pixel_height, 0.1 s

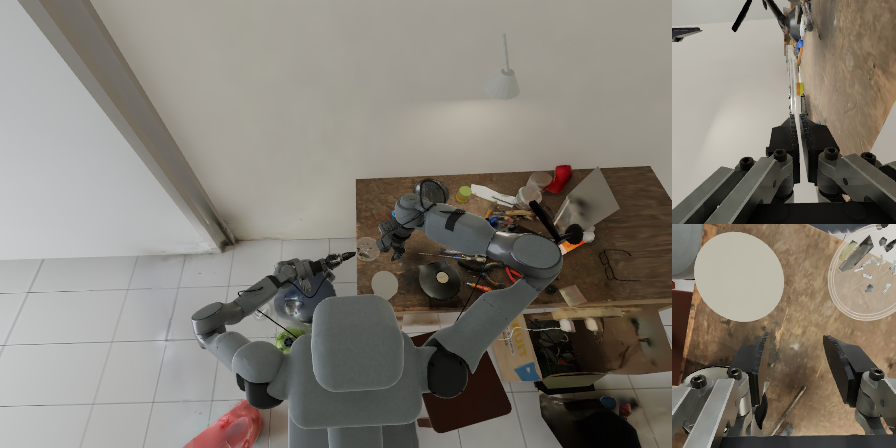R 178 1167 517, -7 100 -2, -36 -1 93, 43. L 43 1277 572, 93 2 37, -2 100 -1, 4. Camera 1354, -2 87 49, 100 2 0

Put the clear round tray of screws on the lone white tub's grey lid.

R391255187500500500499 L359261105500501499496
